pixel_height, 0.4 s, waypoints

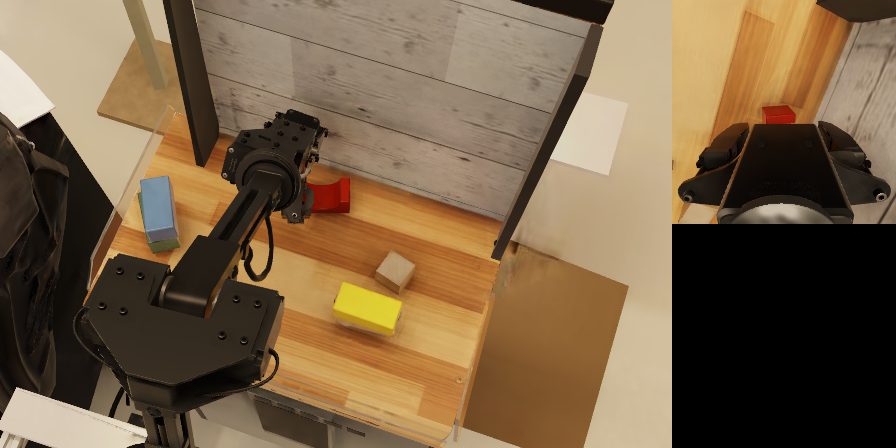R -39 792 387, 0 97 25, -1 -25 97, 56. Camera 862, 0 92 39, 100 0 0

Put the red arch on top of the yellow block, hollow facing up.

R309204023498503500500
